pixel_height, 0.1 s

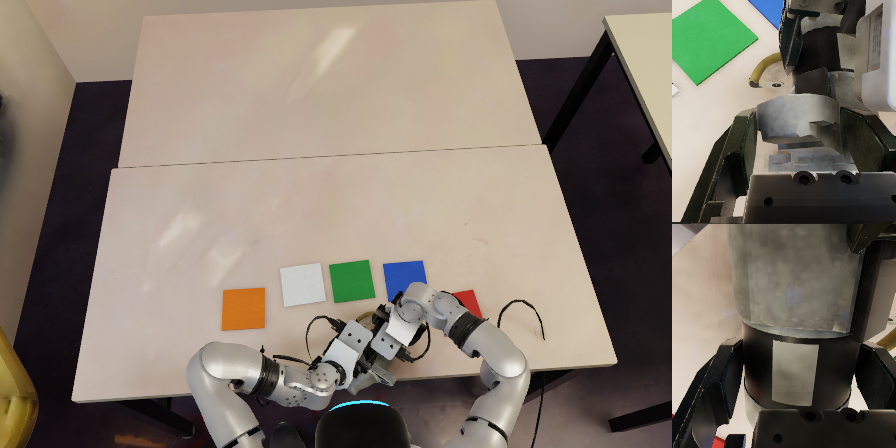R 111 1051 314, -23 97 -7, -81 -15 56, 68. L 48 1001 279, 43 65 62, 82 0 -57, 54. Camera 1085, 0 88 48, 100 0 0

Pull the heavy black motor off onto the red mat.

R390333037501505501482 L361340088502505500476
